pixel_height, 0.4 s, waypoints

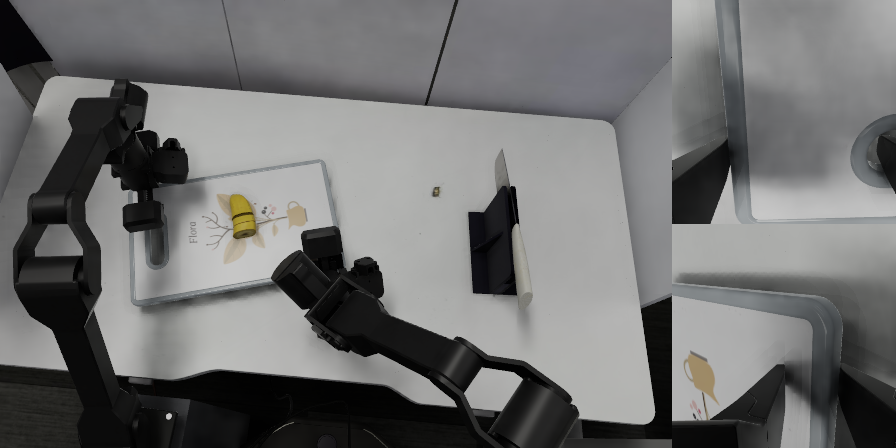R -10 852 271, -9 76 64, 14 65 -75, 20. L -323 854 401, 0 100 -6, 19 -5 -98, 69. Camera 896, 1 92 38, 100 -1 0

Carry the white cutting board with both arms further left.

R324269038496500499480 L156202032496500499484
